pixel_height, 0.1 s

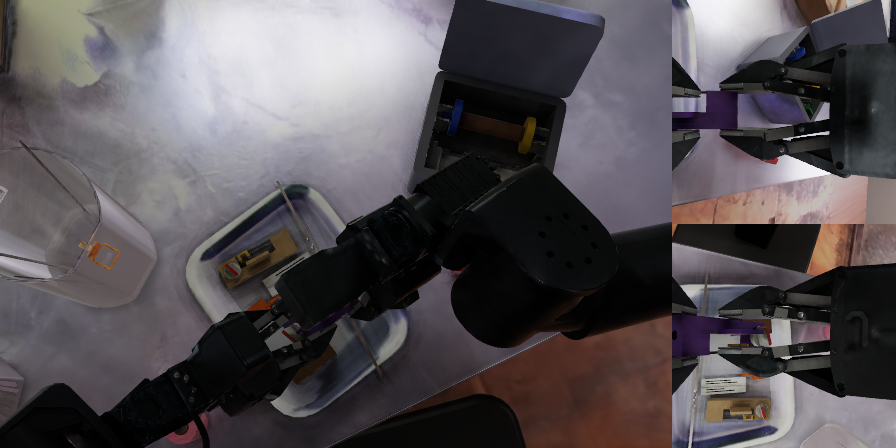R 17 825 96, -31 93 -21, -55 1 84, 30. L -24 840 65, 72 53 46, 54 -1 -84, 24. Camera 1006, 0 98 19, 100 0 0

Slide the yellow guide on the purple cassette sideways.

R353290181500500500470 L310325170499500500501
